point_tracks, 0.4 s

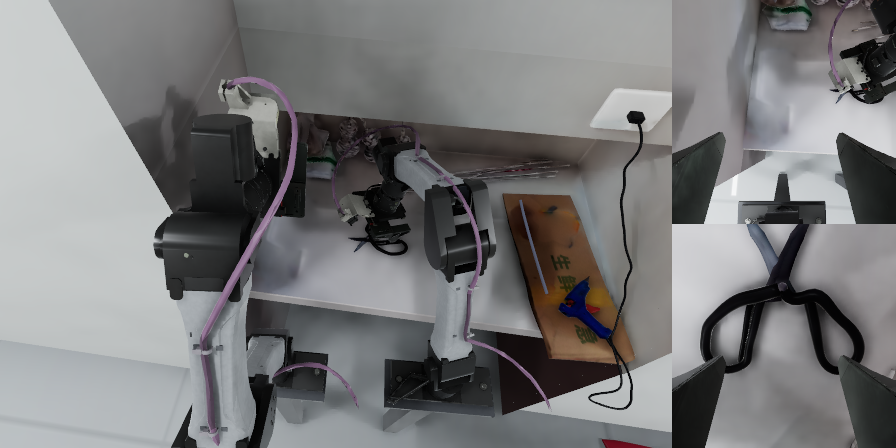R 124 4 1008, -25 60 76, -35 -79 51, 85. L -106 -60 602, 7 -45 89, 100 9 -3, 85. Camera 896, 2 -54 -84
0: (402.4, 194.8, 0.916)
1: (393.3, 242.4, 0.981)
2: (376.5, 209.7, 1.034)
10: (244.8, 219.3, 0.495)
11: (300.6, 187.6, 0.600)
12: (232.2, 181.8, 0.604)

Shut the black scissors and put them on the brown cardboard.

0: (401.8, 201.0, 0.925)
1: (393.1, 247.9, 0.990)
2: (376.2, 214.8, 1.044)
10: (244.6, 219.2, 0.495)
11: (300.6, 187.5, 0.600)
12: (232.0, 181.7, 0.603)
